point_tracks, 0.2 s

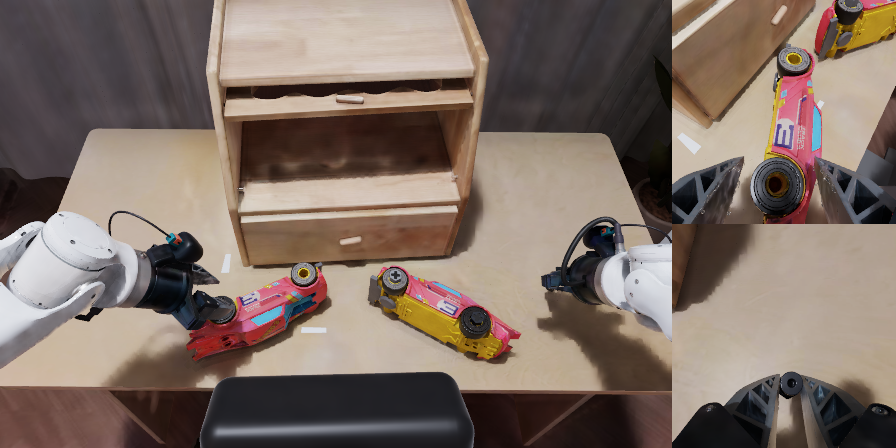R 385 96 891, -12 6 99, 99 -3 12, 14. L -178 109 787, 52 25 82, 55 63 -54, 49. Camera 853, 1 -58 -81
0: (605.6, 283.9, 0.772)
1: (552.0, 280.7, 0.889)
2: (570.5, 279.8, 0.893)
10: (154.1, 284.3, 0.688)
11: (228.0, 312.9, 0.768)
12: (208.5, 280.7, 0.805)

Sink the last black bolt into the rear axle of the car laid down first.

0: (599.5, 282.9, 0.747)
1: (539.6, 274.6, 0.859)
2: (549.9, 275.2, 0.865)
10: (159.4, 281.6, 0.682)
11: (243.8, 302.5, 0.748)
12: (222.3, 275.4, 0.792)
